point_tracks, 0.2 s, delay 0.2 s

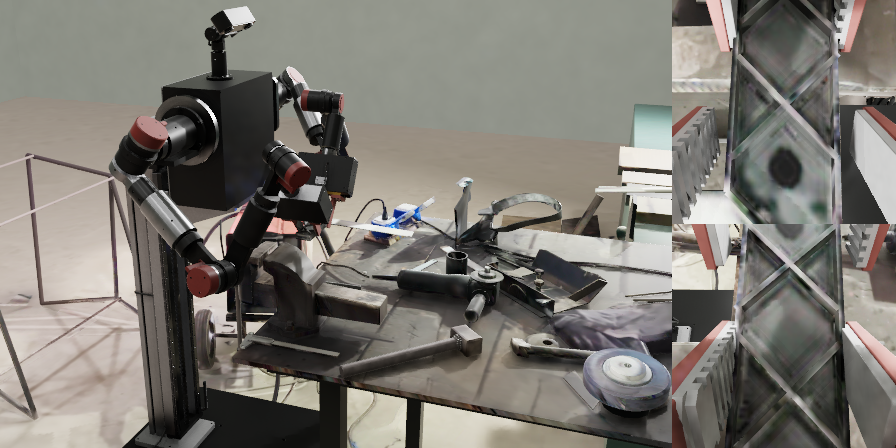R -62 12 1791, 21 52 83, 94 12 -31, 36. L -45 -8 1835, -17 98 -14, -94 -12 32, 51. Camera 847, 0 -94 -34
0: (296.1, 200.5, 1.692)
1: (297.9, 227.5, 1.799)
2: (320.3, 230.5, 1.782)
10: (325.9, 171.9, 1.852)
11: (303.1, 218.9, 1.846)
12: (331.2, 222.6, 1.824)

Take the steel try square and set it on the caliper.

0: (296.0, 200.9, 1.692)
1: (304.8, 228.8, 1.794)
2: (312.8, 229.9, 1.788)
10: (327.2, 162.1, 1.855)
11: (303.6, 208.9, 1.851)
12: (333.4, 212.6, 1.827)
